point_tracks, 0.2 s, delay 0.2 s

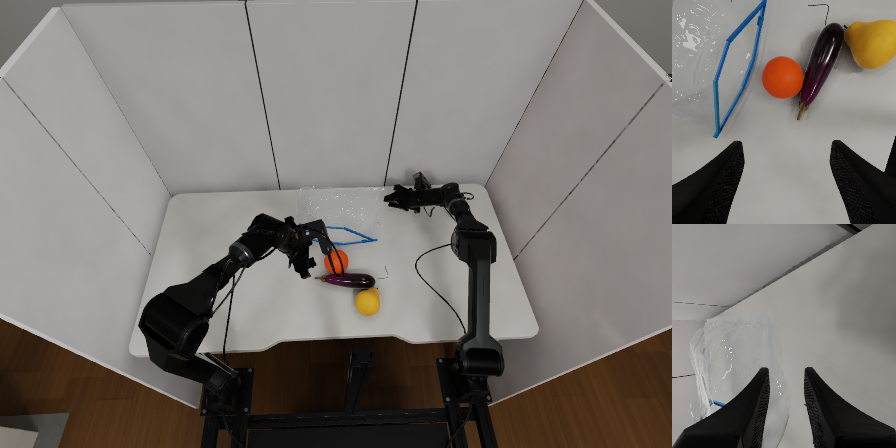R 192 -83 1270, -77 4 64, 58 46 67, 27. L -75 75 960, 30 26 92, 30 89 -35, 66. Camera 1056, 1 -57 -82
0: (421.0, 198.0, 1.194)
1: (386.7, 197.5, 1.254)
2: (392.9, 204.0, 1.286)
10: (289.6, 242.5, 0.849)
11: (312.6, 266.9, 0.945)
12: (303.9, 237.7, 0.975)

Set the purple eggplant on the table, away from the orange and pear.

0: (430.1, 195.3, 1.149)
1: (393.8, 194.2, 1.207)
2: (400.1, 201.2, 1.241)
10: (310.5, 242.4, 0.891)
11: (327.9, 269.1, 0.982)
12: (324.2, 240.0, 1.014)
